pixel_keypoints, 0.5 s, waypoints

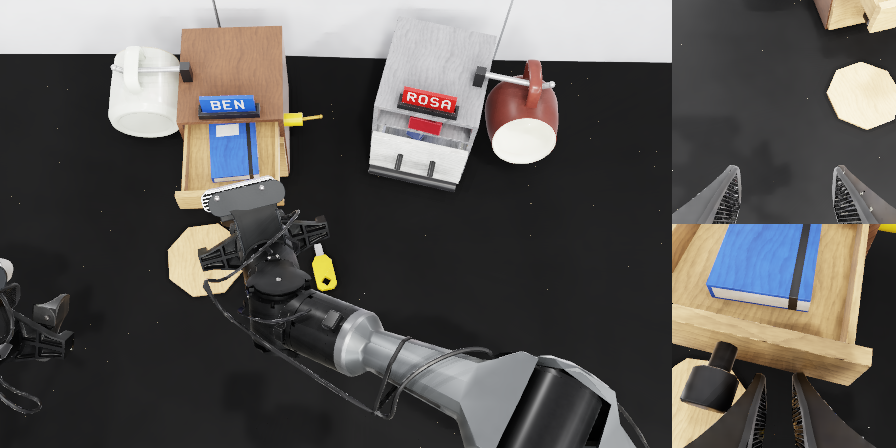R -94 -9 847, -20 -41 89, 96 -26 10, 12. L -309 78 730, 12 -28 95, 98 19 -7, 49. Camera 884, 0 -40 -92

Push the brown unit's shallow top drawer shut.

R434477519413421516429415514 L136692500231622500172604500
